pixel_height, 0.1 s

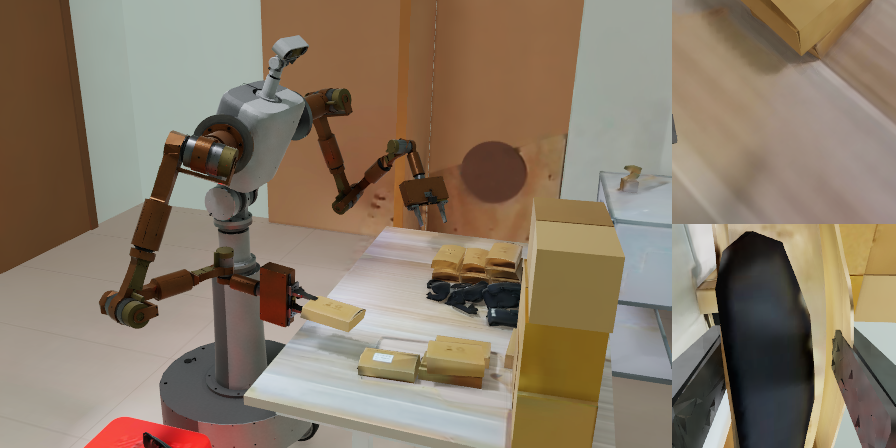R -62 787 1540, 88 5 -48, 5 -100 -2, 32. L 333 769 2142, 25 79 -56, -92 0 -40, 84. Base. Camera 892, 0 34 94, 100 0 0

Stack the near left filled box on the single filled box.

R312305105500500500499 L433221123 B510502494
